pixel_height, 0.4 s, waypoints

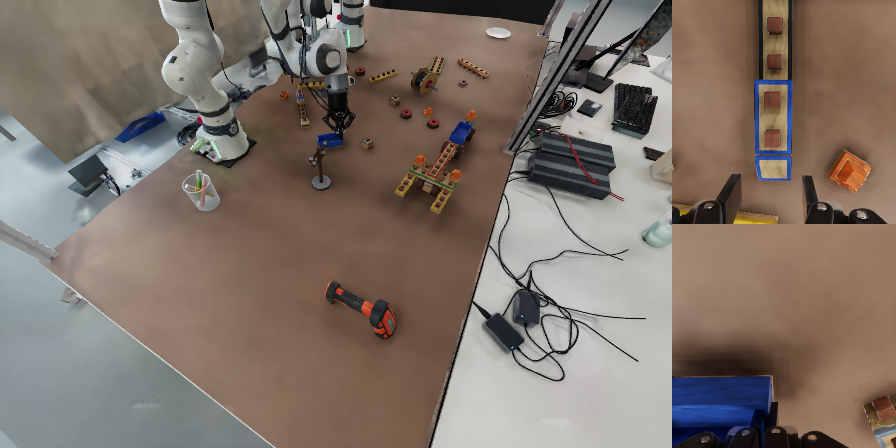R 8 722 916, 9 93 -36, 97 0 23, 5. L -187 675 1263, 0 100 -2, -98 -1 -19, 46. Camera 765, -1 83 56, 100 2 0

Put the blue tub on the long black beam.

R340138039500500500495 L298080090500500500499
